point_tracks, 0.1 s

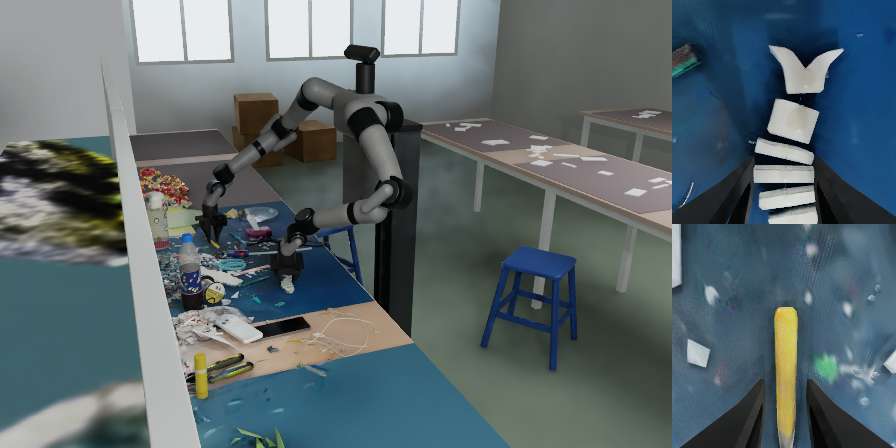R -456 57 2237, 3 96 27, -84 17 -51, 26. L -156 182 1905, -6 79 61, 99 -4 15, 36. Base. Camera 842, 0 -94 -34
0: (210.0, 208.0, 2.205)
1: (218.7, 238.3, 2.249)
2: (207.0, 240.5, 2.225)
10: (286.8, 252.9, 1.831)
11: (295.5, 281.2, 1.909)
12: (277.6, 282.3, 1.901)
base: (0.000, 0.000, 0.000)

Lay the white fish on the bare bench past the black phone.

0: (211.3, 204.7, 2.198)
1: (220.4, 235.1, 2.241)
2: (208.2, 237.5, 2.217)
10: (286.7, 246.7, 1.825)
11: (294.0, 275.6, 1.903)
12: (277.9, 276.3, 1.895)
